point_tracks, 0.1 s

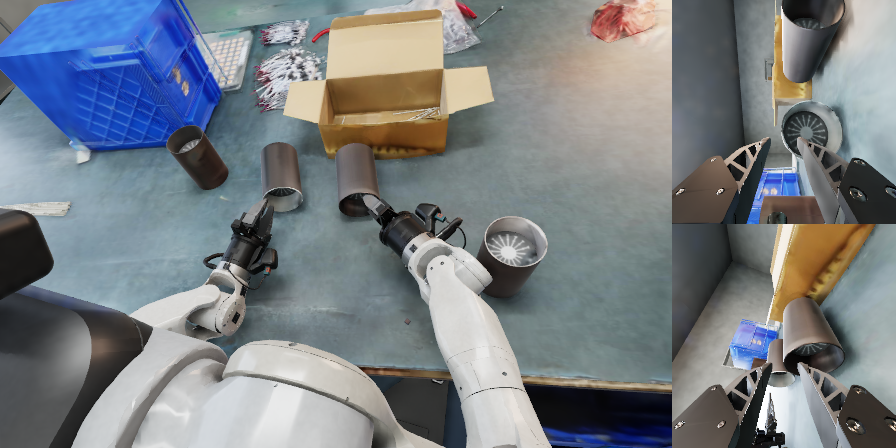R 68 -41 754, -50 -58 64, 47 44 76, 34. L -161 -39 817, 34 -83 44, 17 52 84, 33. Camera 730, -18 -52 -84
0: (403.5, 239.2, 0.677)
1: (363.0, 198.4, 0.733)
2: (373.4, 210.7, 0.775)
10: (241.9, 252.3, 0.765)
11: (269.7, 213.4, 0.840)
12: (261.9, 200.4, 0.795)

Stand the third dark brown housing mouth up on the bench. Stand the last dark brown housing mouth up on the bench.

0: (403.1, 240.1, 0.678)
1: (362.7, 199.4, 0.735)
2: (373.0, 211.6, 0.776)
10: (241.9, 252.2, 0.764)
11: (269.7, 213.4, 0.840)
12: (261.7, 200.2, 0.795)
